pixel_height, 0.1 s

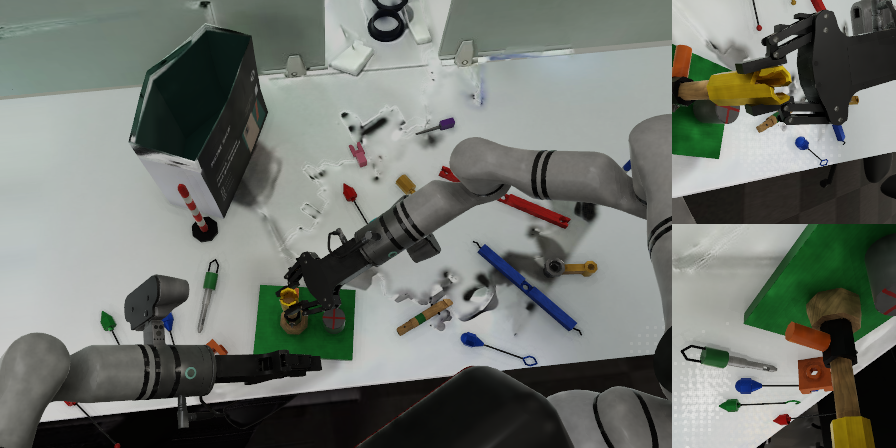R -64 862 216, -78 49 -39, 45 1 -89, 25. L -43 795 112, 78 61 11, 61 -79 9, 30. Camera 1017, 0 93 36, 100 0 0

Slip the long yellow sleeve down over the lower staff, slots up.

R291300151500500500497 L302367222500500500501
